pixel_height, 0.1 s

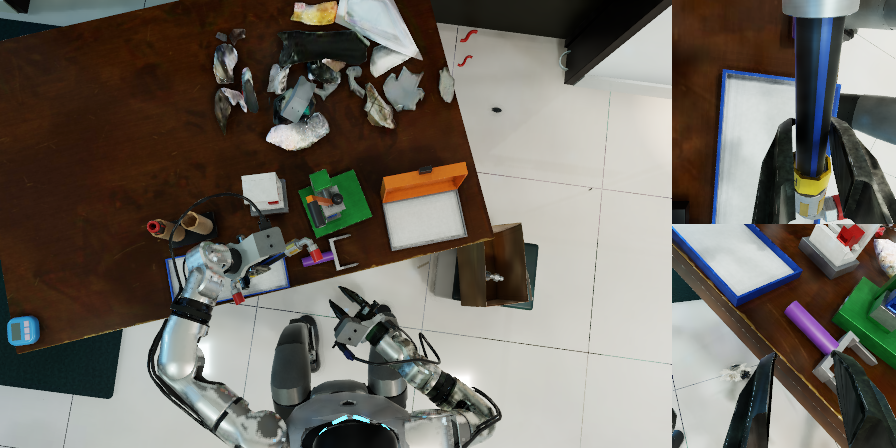R 4 1113 -39, -70 32 64, 54 -34 77, 33. L -146 1091 29, 50 87 -2, 34 -22 -91, 18. Camera 1189, 0 99 10, 100 0 0

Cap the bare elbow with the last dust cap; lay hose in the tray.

R339296076495501499499 L258264091499503510482
